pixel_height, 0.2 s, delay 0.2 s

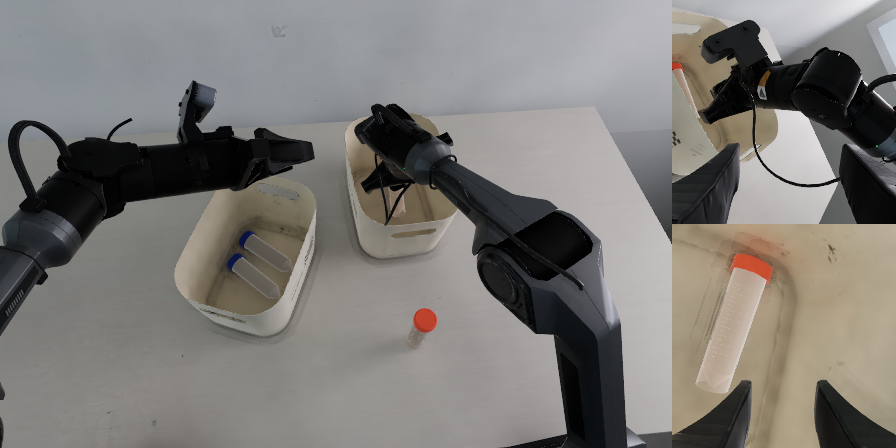R 138 618 485, 31 87 38, 85 -43 30, 37. L -58 417 356, 85 33 41, 49 -77 -40, 60. Camera 733, 0 85 52, 100 0 0

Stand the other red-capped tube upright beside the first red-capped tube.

R408183090500534521503 L290156315500500500501
